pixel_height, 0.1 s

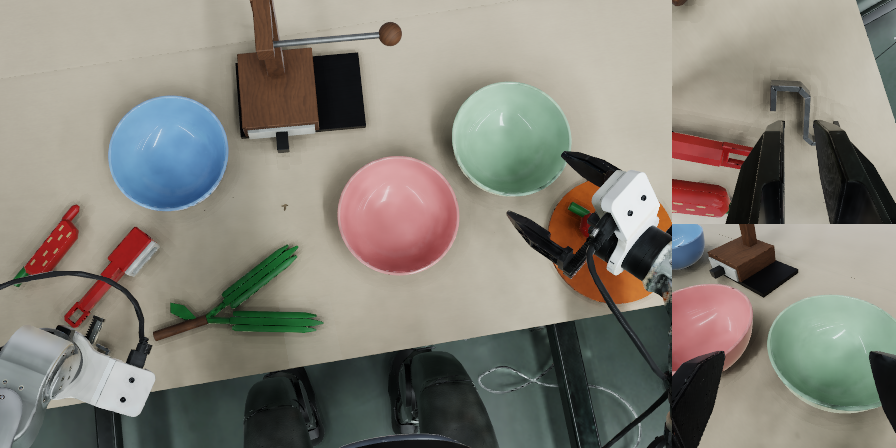R 212 706 169, -68 38 62, 69 7 72, 82. L -277 790 0, -12 99 5, -37 0 -93, 15. Camera 816, 0 98 19, 100 0 0

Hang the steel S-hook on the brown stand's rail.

L087362011499498499499
